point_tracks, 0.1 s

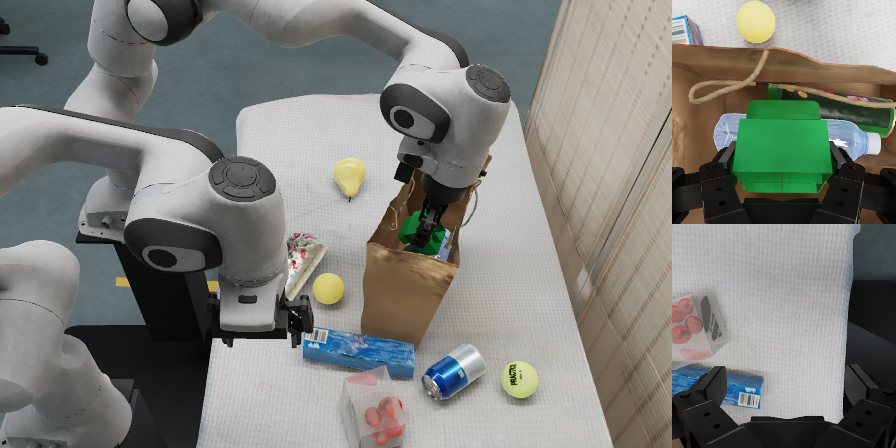R -106 168 939, -2 66 75, -100 -2 -1, 85. L 157 5 1149, -16 61 78, 35 -70 62, 56. Camera 1108, 0 -66 -75
0: (256.3, 291.7, 0.849)
1: (298.9, 340.9, 0.939)
2: (226.1, 339.8, 0.938)
10: (444.7, 182.3, 1.055)
11: (430.5, 212.2, 1.172)
12: (419.1, 242.6, 1.125)

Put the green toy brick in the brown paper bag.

10: (441.8, 193.1, 1.075)
11: (427.1, 225.4, 1.186)
12: (419.0, 247.3, 1.152)
